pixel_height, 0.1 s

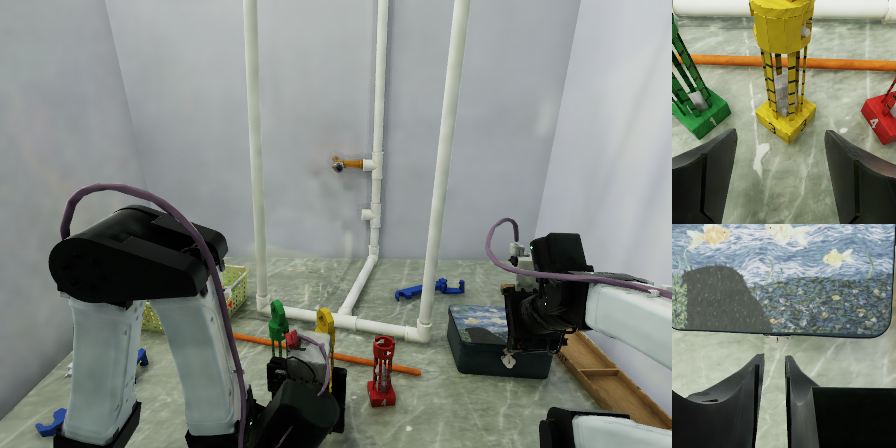R 320 425 537, 5 68 73, 100 -1 -6, 13. L -31 471 485, 20 9 98, 98 1 -20, 64. Camera 520, 0 35 94, 100 0 0

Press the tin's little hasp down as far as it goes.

R517345095502502500499 L317386049500500500499
